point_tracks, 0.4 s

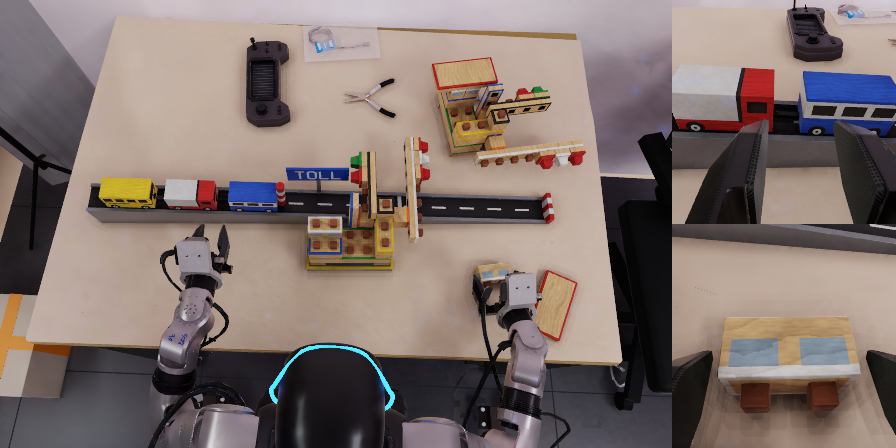R 319 106 982, -10 -63 77, 99 -10 5, 81. L -223 11 891, 3 -82 57, 100 3 -1, 35. Camera 985, 0 -34 -94
0: (519.5, 325.0, 0.889)
1: (471.6, 280.0, 0.979)
2: (521.0, 274.8, 0.984)
10: (200.1, 289.6, 0.822)
11: (227.8, 230.7, 0.891)
12: (197.5, 229.7, 0.891)

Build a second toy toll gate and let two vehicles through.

0: (515.3, 321.6, 0.903)
1: (467.8, 277.9, 0.993)
2: (517.1, 272.4, 0.998)
10: (200.3, 289.6, 0.823)
11: (228.3, 230.7, 0.891)
12: (197.4, 229.8, 0.892)
